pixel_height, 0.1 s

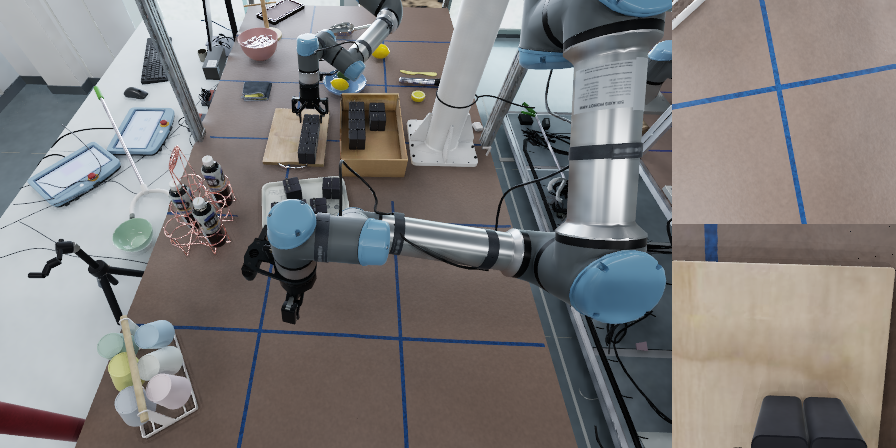R -105 951 1175, -1 99 -13, 100 0 -6, 80. L -83 753 322, -4 100 3, 24 -2 97, 88. Camera 1008, 0 82 57, 100 0 0

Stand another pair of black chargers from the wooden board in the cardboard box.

R311122056500500500501 L300298255500500500501
